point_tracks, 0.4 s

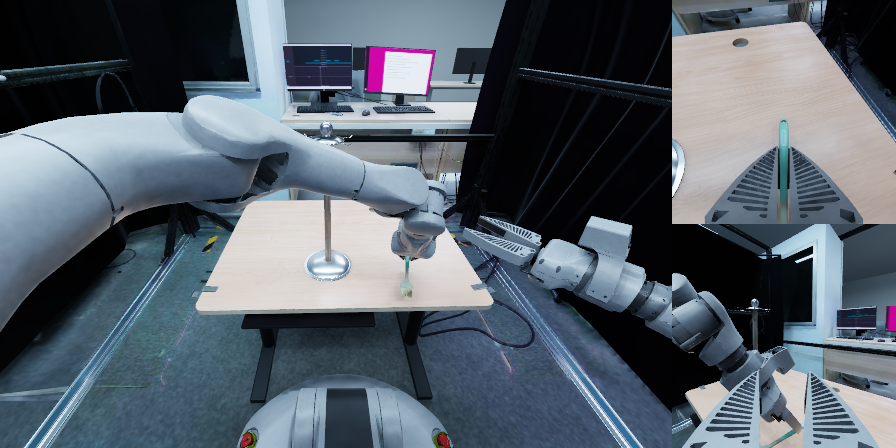R 295 9 563, -67 -40 62, 74 -36 57, 59. L 208 93 783, 15 37 92, 97 12 -21, 11. Base. Camera 568, 0 -84 -54
0: (544.8, 256.1, 0.488)
1: (469.5, 235.9, 0.540)
2: (486.4, 221.7, 0.585)
10: (412.4, 243.8, 0.673)
11: (413.6, 257.1, 0.780)
12: (402.5, 255.5, 0.787)
base: (0.000, 0.000, 0.000)

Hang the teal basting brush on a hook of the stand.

0: (544.8, 256.2, 0.488)
1: (469.3, 236.1, 0.540)
2: (486.5, 221.7, 0.585)
10: (389.3, 246.5, 0.652)
11: (398.0, 256.7, 0.758)
12: (390.9, 255.1, 0.765)
